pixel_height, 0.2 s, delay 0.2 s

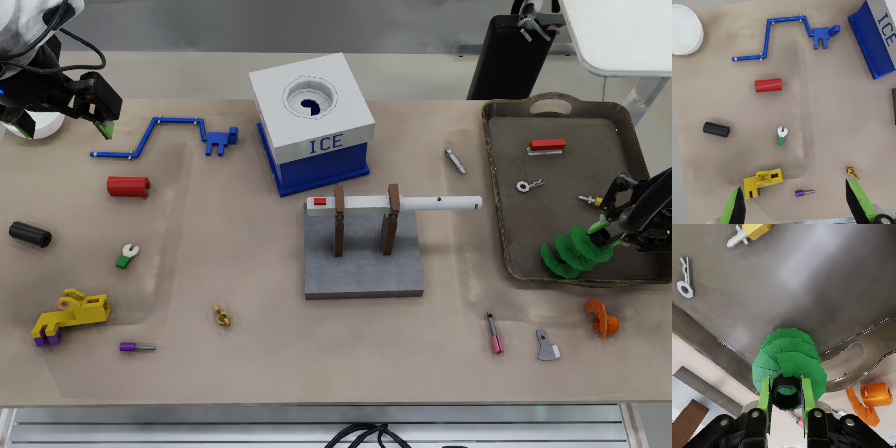R 431 765 436, -43 90 0, 63 30 -72, 27. L -311 540 446, 0 98 20, 100 0 0, 85. Camera 858, 1 86 51, 100 -2 0

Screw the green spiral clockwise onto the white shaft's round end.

R617220136500500500473 L071131318500500500500
